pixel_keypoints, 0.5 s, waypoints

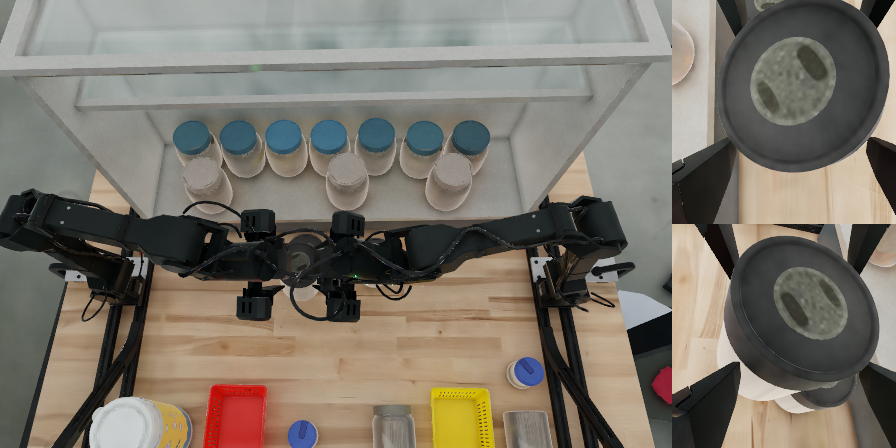R -30 79 892, -68 7 73, 6 -99 15, 64. L -104 77 893, 49 11 86, -2 99 -11, 70. Camera 1051, -2 -41 -91

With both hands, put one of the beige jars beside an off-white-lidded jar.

R494488528452518535454455523 L369482543417516541419450527
